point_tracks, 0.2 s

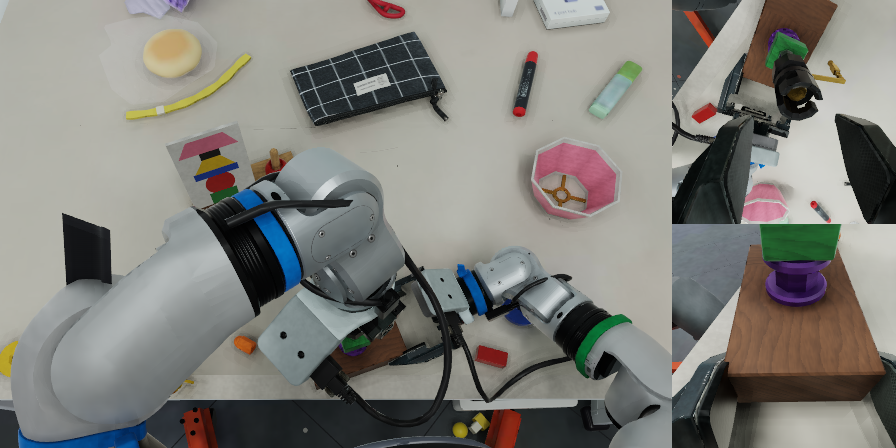R 62 134 659, -87 45 20, -34 -84 41, 70. L 19 79 506, 5 35 94, -69 -67 29, 45. Camera 671, 0 -44 -90
0: (475.7, 291.1, 0.635)
1: (400.1, 367.2, 0.641)
2: (372.4, 299.2, 0.678)
10: (353.7, 274.5, 0.393)
11: (332.5, 283.6, 0.515)
12: (380.8, 332.8, 0.496)

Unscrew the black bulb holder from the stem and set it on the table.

0: (475.7, 291.1, 0.636)
1: (398.1, 362.2, 0.643)
2: (374.3, 303.8, 0.675)
10: (352.6, 274.4, 0.395)
11: (331.2, 283.1, 0.516)
12: (380.3, 332.3, 0.498)
